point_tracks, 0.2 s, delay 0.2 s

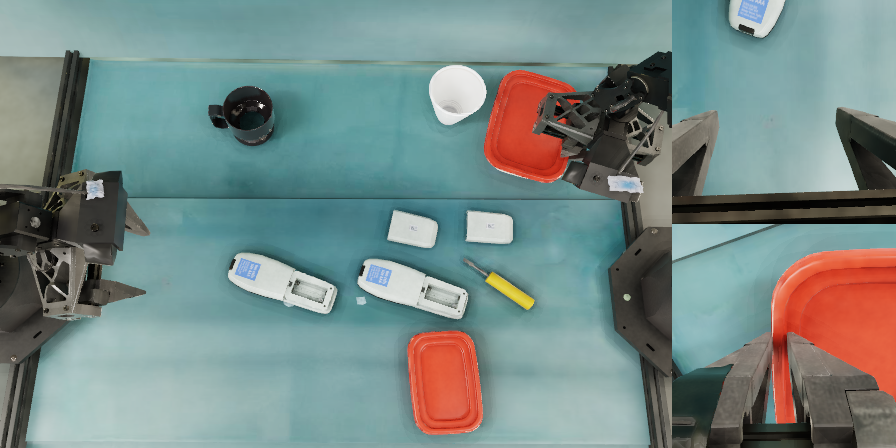R 329 -100 841, -4 27 96, -96 -29 4, 8. L -230 44 695, 46 25 85, 2 96 -29, 66. Camera 835, 0 -29 -96
0: (610.3, 115.2, 0.726)
1: (578.6, 156.2, 0.840)
2: (559.6, 150.6, 0.842)
10: (49.2, 237.9, 0.593)
11: (136.2, 298.1, 0.683)
12: (141.8, 226.5, 0.708)

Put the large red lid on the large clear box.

0: (613.6, 118.7, 0.724)
1: (578.6, 158.6, 0.839)
2: (564.8, 154.5, 0.840)
10: (49.0, 238.0, 0.593)
11: (136.0, 298.3, 0.683)
12: (141.7, 226.1, 0.708)
